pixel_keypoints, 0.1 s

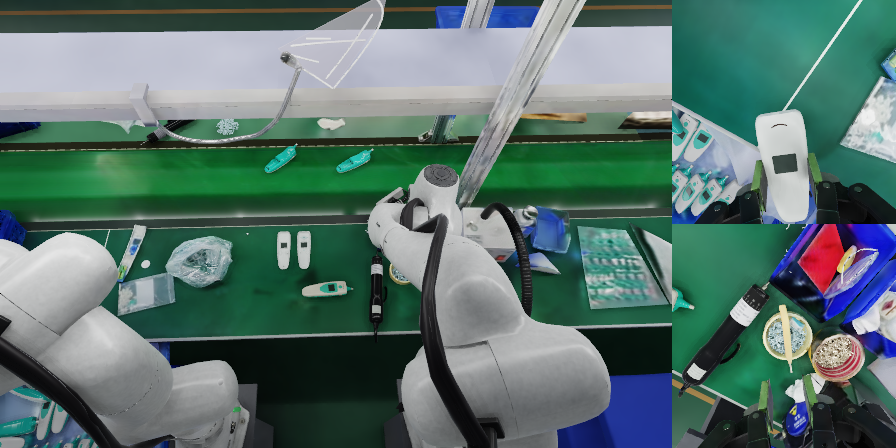R 201 73 1096, -2 50 87, 72 -59 36, 32. L -697 251 1074, -1 50 87, 73 -59 34, 40. Camera 1145, 1 -50 -87

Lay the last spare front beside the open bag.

R582508500566550499581530501 L232600489261621483254628496
